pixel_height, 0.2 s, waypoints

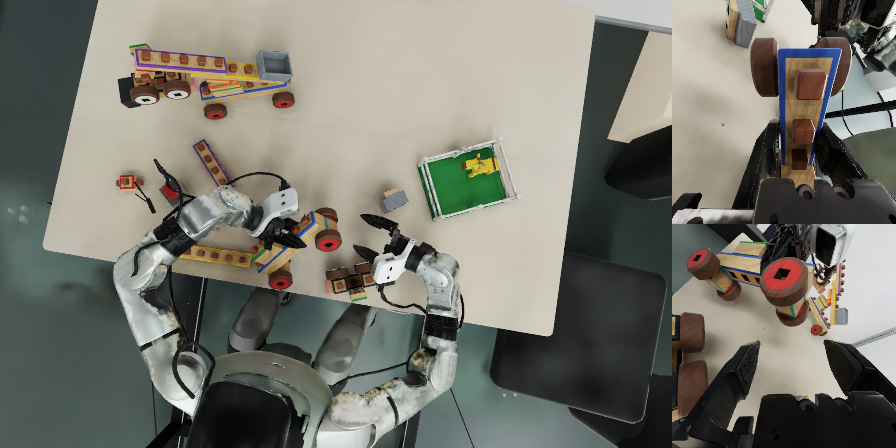R 55 801 39, -84 33 43, 16 -61 77, 71. L -66 803 30, 75 59 -30, 14 -58 -81, 31. Camera 935, 0 100 7, 100 0 0

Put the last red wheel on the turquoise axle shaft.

R364233133501501499501 L300235135539507511469
